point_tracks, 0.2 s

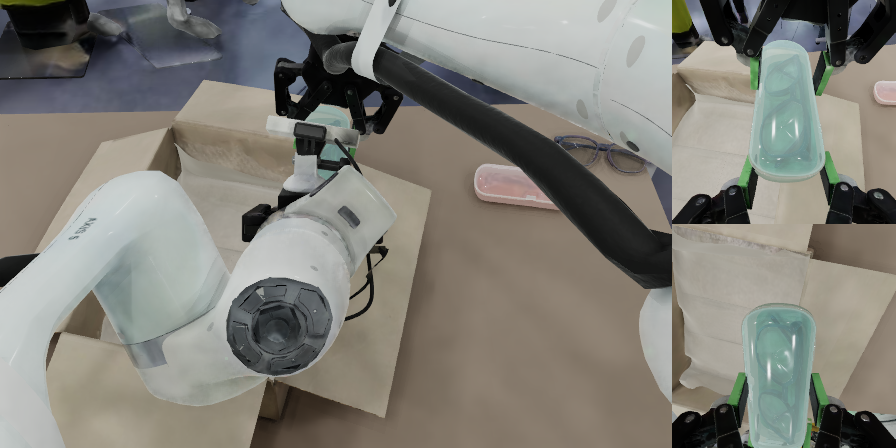R -13 -93 853, -19 69 70, 98 17 10, 58. L -19 -17 821, 5 -25 97, 100 2 -5, 58. Camera 826, 0 -62 -78
0: (345.3, 56.0, 0.769)
1: (291.3, 137.5, 0.849)
2: (357.5, 149.9, 0.857)
10: (310.1, 238.0, 0.705)
11: (354.2, 209.8, 0.819)
12: (284.2, 208.4, 0.823)

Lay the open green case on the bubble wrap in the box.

0: (364.3, 60.0, 0.770)
1: (308.7, 137.3, 0.847)
2: (339.8, 147.7, 0.856)
10: (308.5, 240.9, 0.707)
11: (335.2, 211.7, 0.822)
12: (300.7, 211.6, 0.824)
